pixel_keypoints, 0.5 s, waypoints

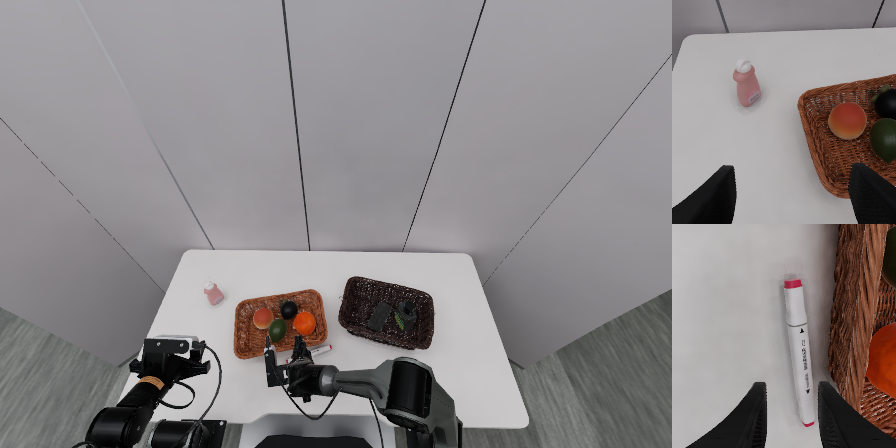R -97 412 849, -9 30 95, -19 -94 28, 28. L -359 294 696, 0 -18 98, 100 2 1, 65. Camera 1000, 1 -66 -75

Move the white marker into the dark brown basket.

R456722558464719557460690553 L322735500369682500337681500
